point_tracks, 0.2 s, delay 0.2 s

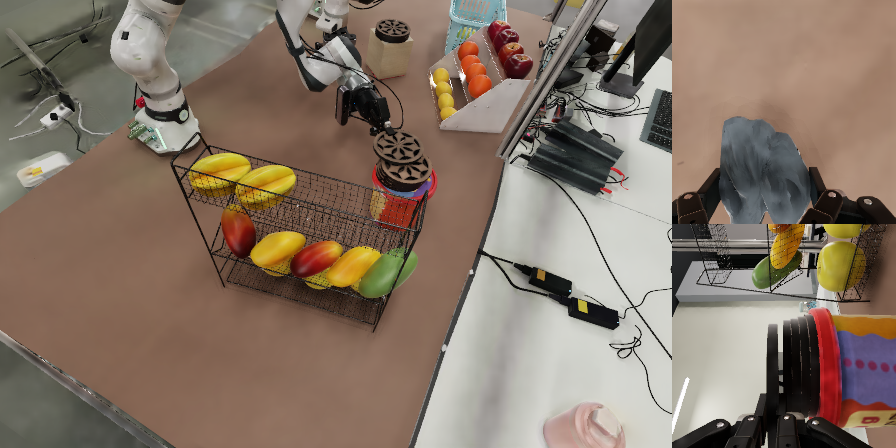R 148 -250 1003, 37 77 -52, -7 58 81, 10. L -15 -635 1470, -8 58 81, -97 13 -18, 75. Camera 871, 6 -58 -81
0: (371.2, 107.6, 1.065)
1: (390.5, 129.4, 0.990)
2: (388.5, 138.0, 1.015)
10: (334.5, 38.2, 1.372)
11: (320.7, 68.1, 1.461)
12: (343.6, 67.0, 1.478)

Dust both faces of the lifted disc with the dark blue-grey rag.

0: (357.5, 87.0, 1.085)
1: (377.0, 107.9, 1.016)
2: (375.9, 113.9, 1.032)
10: (335.3, 24.8, 1.338)
11: (326.7, 56.7, 1.428)
12: (339.8, 54.9, 1.442)
